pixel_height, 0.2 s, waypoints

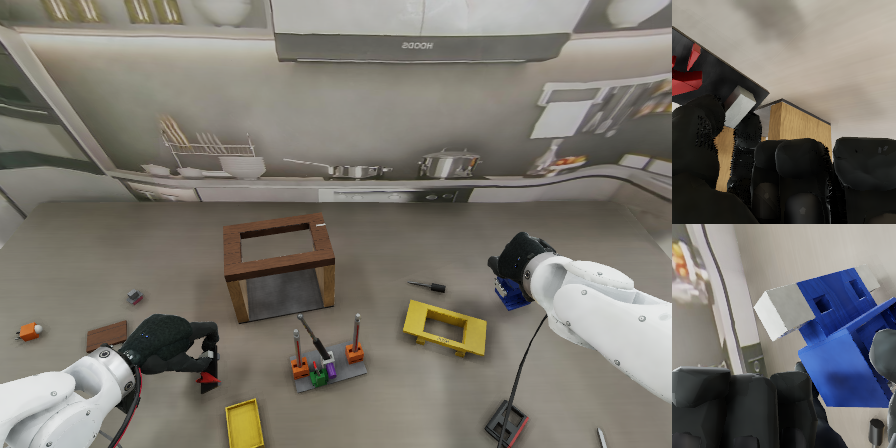R 366 564 461, 48 86 19, 25 7 -96, 48, tips -30 -119 182, -27 -182 182, -15 -132 119, 0 -126 108, 13 -127 98. L -208 624 328, 72 70 0, -3 3 100, 11, tips -7 142 186, -4 161 175, -9 142 118, 2 139 106, 16 129 87. Camera 694, 1 69 72, 100 -1 0

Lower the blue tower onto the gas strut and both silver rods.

R525261148498507513492l500500500 L217356083512511510489i500500500
